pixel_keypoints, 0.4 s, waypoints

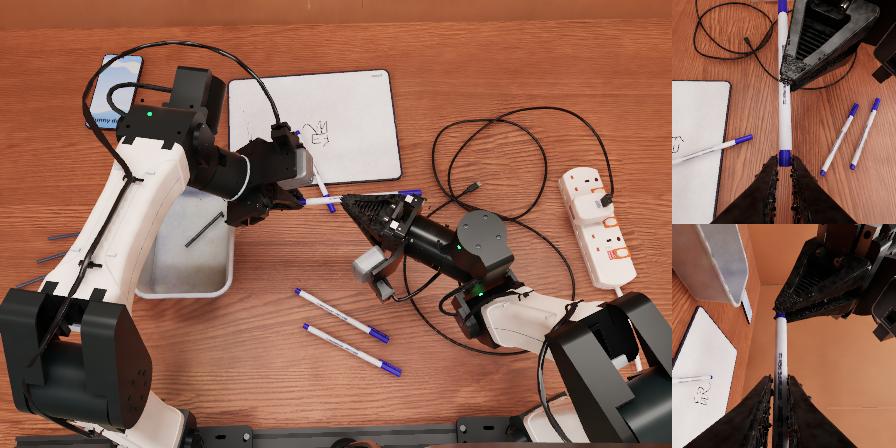R 22 -27 783, -87 -44 21, -1 -40 -92, 8. L -54 -31 781, 70 26 66, 3 92 -39, 7. Camera 905, 0 -35 -93

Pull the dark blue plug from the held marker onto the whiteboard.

R603530509527469511527458519 L357425502431473512430452509
